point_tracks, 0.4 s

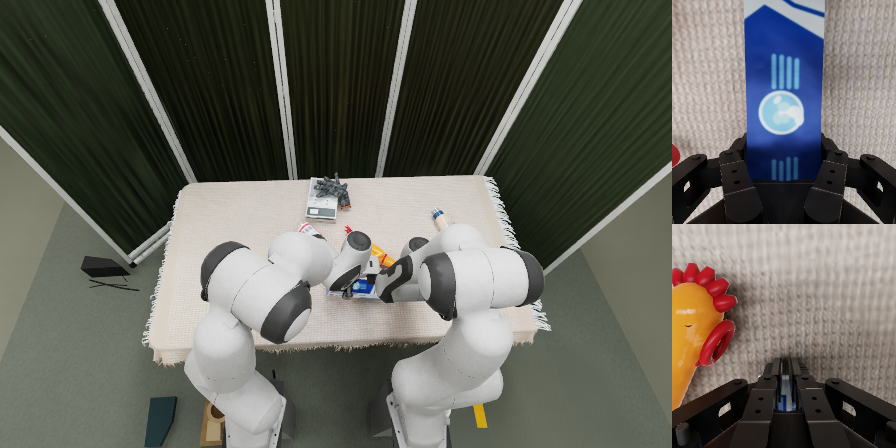R 232 240 1309, -3 54 84, 3 84 -54, 8. L 32 221 1268, -10 54 84, 3 84 -54, 52. Camera 1245, 3 -54 -84
0: (406.5, 276.3, 1.208)
1: (399.5, 286.6, 1.317)
2: (400.5, 293.9, 1.301)
10: (349.6, 272.5, 1.168)
11: (345.6, 296.8, 1.249)
12: (344.8, 277.5, 1.288)

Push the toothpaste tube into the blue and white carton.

0: (411.9, 273.4, 1.193)
1: (404.4, 284.2, 1.301)
2: (405.5, 291.6, 1.285)
10: (350.1, 272.4, 1.168)
11: (345.9, 291.2, 1.261)
12: (345.5, 282.6, 1.278)
